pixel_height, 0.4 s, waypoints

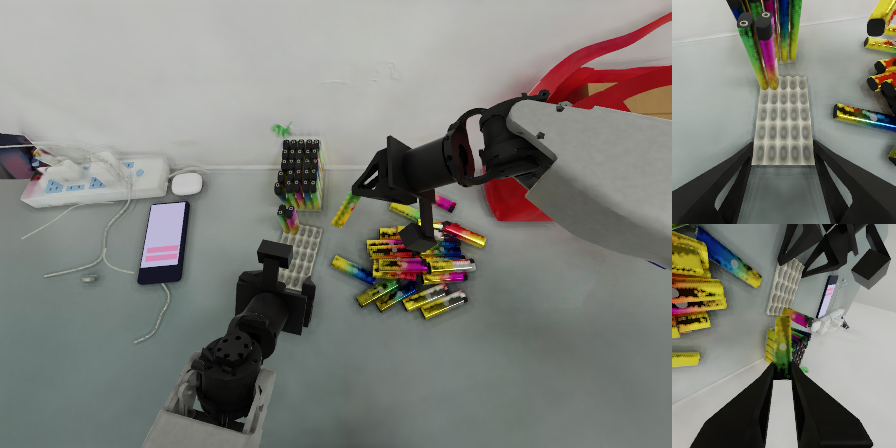R 39 402 249, -70 70 13, -72 -69 -13, 21. L -86 518 143, 15 70 70, 98 1 -22, 69. Camera 532, -1 90 43, 100 1 0

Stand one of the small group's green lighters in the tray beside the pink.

R363187136558441489489 L288280011499500500496
